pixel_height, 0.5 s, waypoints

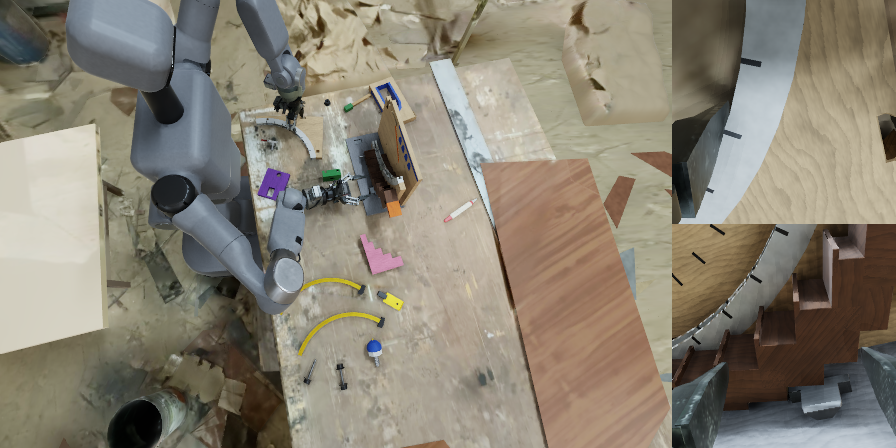R 125 1026 427, 92 24 31, 27 16 -95, 69. L -151 1077 718, 0 100 1, 33 0 94, 79. Camera 1088, 1 96 26, 100 -1 0

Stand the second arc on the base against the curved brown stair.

R351169106459458471487 L298125011500500500459
